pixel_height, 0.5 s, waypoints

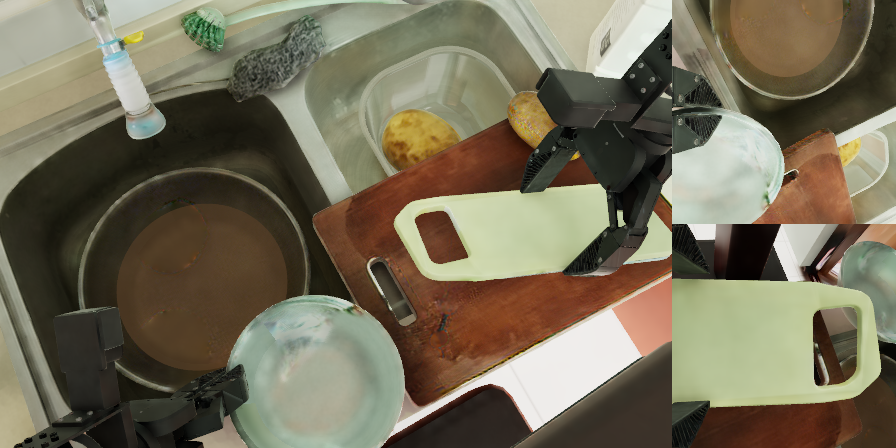R 214 707 213, -37 83 -41, -23 34 91, 104. L -104 724 67, 39 81 44, 90 -43 0, 7. Camera 1015, 0 95 31, 100 0 0

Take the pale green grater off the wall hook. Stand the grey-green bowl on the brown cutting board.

R513231376446532522459 L311316296498487499493
